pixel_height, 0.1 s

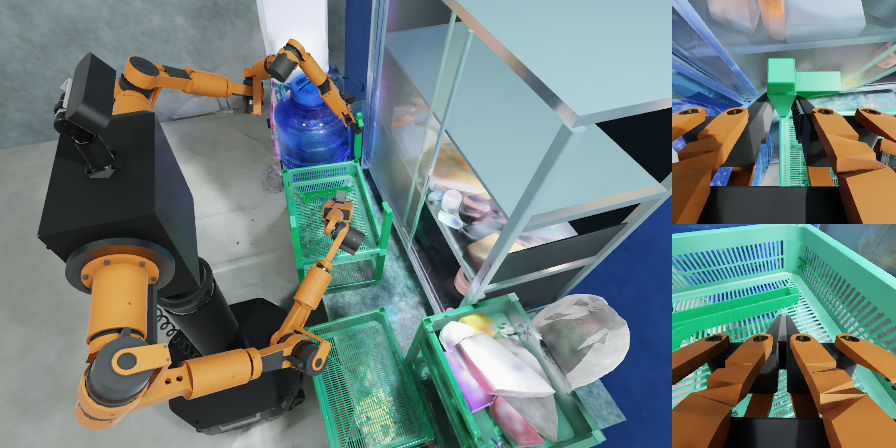R 23 984 842, 12 60 79, 99 0 -15, 0. L 64 788 981, 52 85 9, 18 0 -98, 19. Camera 1195, 0 80 60, 100 0 0

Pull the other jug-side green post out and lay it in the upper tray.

R343197221499500500501 L357126410500499501481
